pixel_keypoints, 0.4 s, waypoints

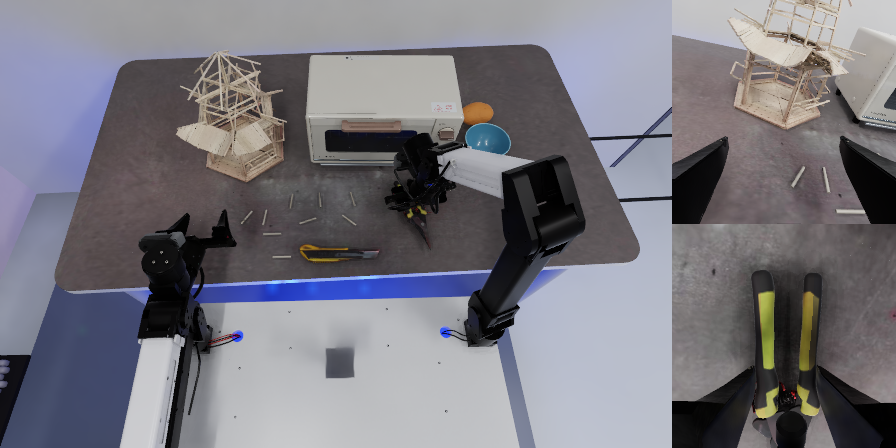R 193 -49 958, -5 30 95, 97 -20 12, 49. L -284 -15 828, 9 -76 64, 97 -7 -23, 88. Camera 847, -1 -47 -88

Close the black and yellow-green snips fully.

R598410419571446431594439429
